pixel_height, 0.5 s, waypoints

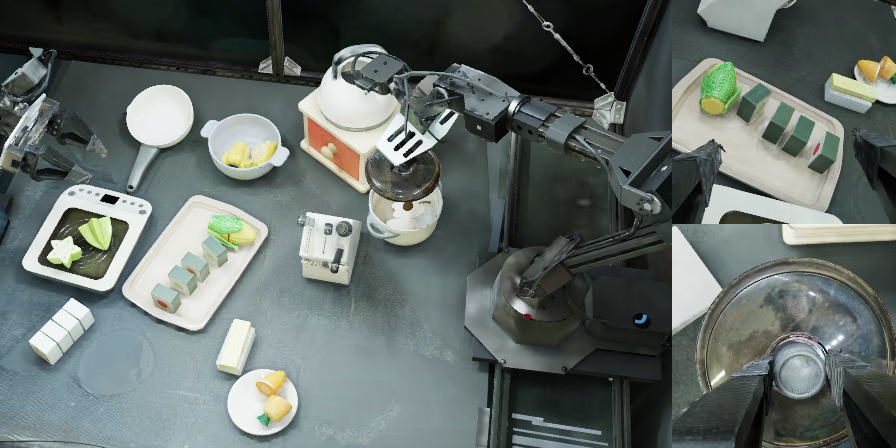R 99 1054 821, -24 94 24, 69 -1 72, 25. L -352 1031 791, 91 35 -23, -10 -35 -93, 63. Camera 1219, 0 83 55, 100 0 0

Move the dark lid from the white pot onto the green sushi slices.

R290144180500468501475 L092164188
